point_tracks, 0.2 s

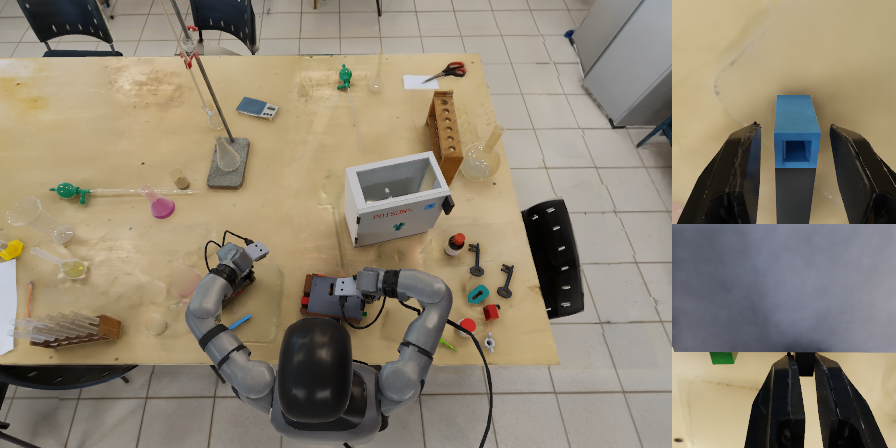R 93 212 995, 6 44 90, 13 -89 43, 10. L -262 157 1033, 1 44 90, 73 61 -31, 38. Camera 1024, -1 -44 -90
0: (369.7, 286.7, 0.888)
1: (368.2, 303.7, 0.989)
2: (369.1, 293.4, 1.001)
10: (236.2, 263.2, 0.926)
11: (253.6, 283.7, 1.024)
12: (240.9, 270.8, 1.042)

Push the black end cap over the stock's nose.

0: (369.7, 286.7, 0.888)
1: (368.3, 302.0, 0.991)
2: (368.9, 295.1, 0.999)
10: (236.3, 263.1, 0.926)
11: (250.5, 280.3, 1.029)
12: (244.1, 273.9, 1.038)
